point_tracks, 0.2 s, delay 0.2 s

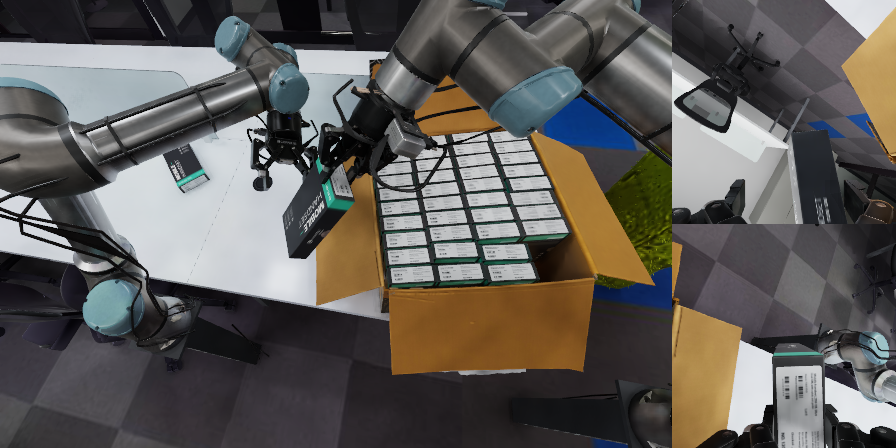R 0 -79 531, -47 56 68, -85 -10 -51, 41. L -103 -71 650, 7 98 -16, 89 1 45, 82. Camera 879, -10 -48 -87
0: (375.0, 124.1, 0.449)
1: (350.7, 181.1, 0.547)
2: (320.7, 174.9, 0.516)
10: (284.7, 137.1, 0.669)
11: (309.6, 191.7, 0.673)
12: (263.2, 188.9, 0.627)

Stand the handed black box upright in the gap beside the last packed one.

0: (375.0, 124.1, 0.449)
1: (341.2, 179.1, 0.537)
2: (330.9, 177.0, 0.526)
10: (282.3, 130.8, 0.668)
11: (307.7, 185.3, 0.673)
12: (261.0, 182.7, 0.628)
